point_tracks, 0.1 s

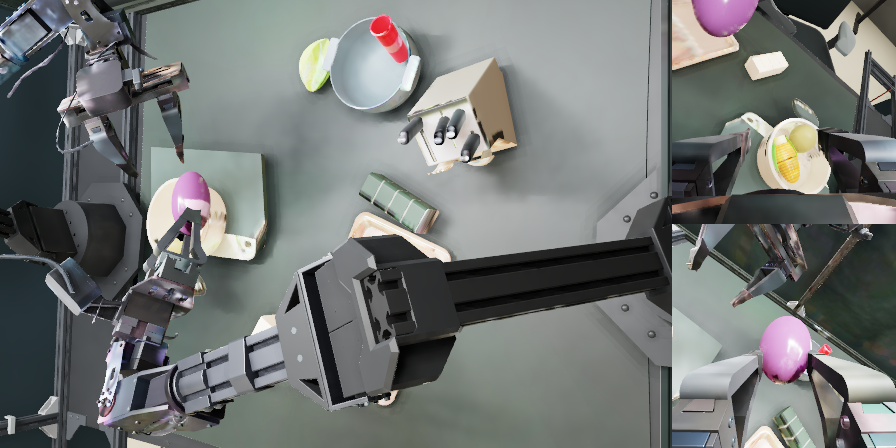R -163 -9 712, 18 -88 45, 43 -34 -84, 32. L -225 -79 801, 25 82 51, -95 31 -3, 54. Camera 746, -55 -5 -84
0: (157.1, 317.1, 0.658)
1: (184.7, 224.0, 0.734)
2: (195.7, 207.8, 0.691)
10: (116.9, 70.8, 0.740)
11: (128.9, 170.1, 0.799)
12: (185.3, 152.3, 0.802)

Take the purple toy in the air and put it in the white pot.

0: (177.0, 333.4, 0.685)
1: (187.9, 233.4, 0.745)
2: (197.5, 222.6, 0.705)
10: (130.1, 46.2, 0.736)
11: (133.1, 153.0, 0.775)
12: (193.2, 136.6, 0.784)
